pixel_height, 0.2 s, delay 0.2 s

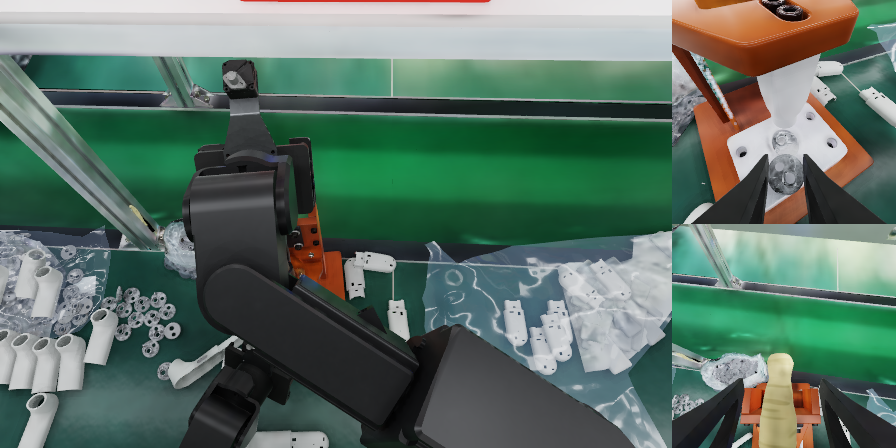R -92 412 273, -6 70 72, 100 1 8, 59. L -102 695 147, 37 50 78, 90 1 -43, 26. Camera 764, -3 90 43, 100 4 0

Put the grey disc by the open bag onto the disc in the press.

R266163353500500500499 L293322061498500501494
